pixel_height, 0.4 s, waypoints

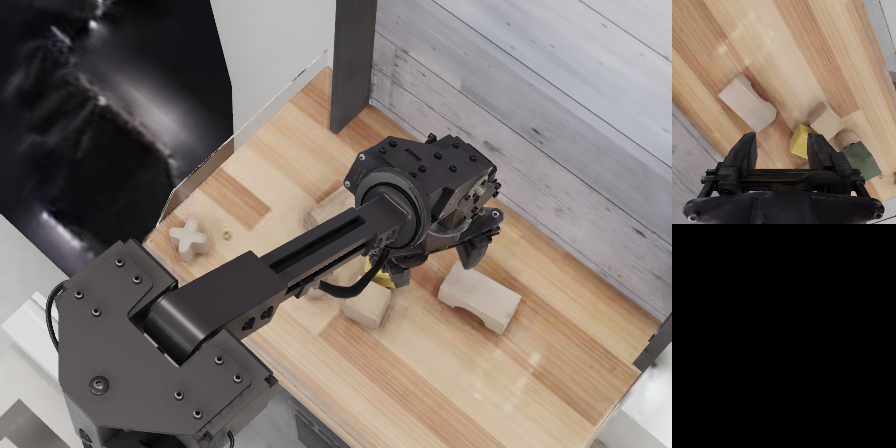R 73 795 318, 2 100 0, -96 2 -29, 47. Camera 877, 0 92 40, 100 0 0

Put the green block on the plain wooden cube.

R358245092502550502501
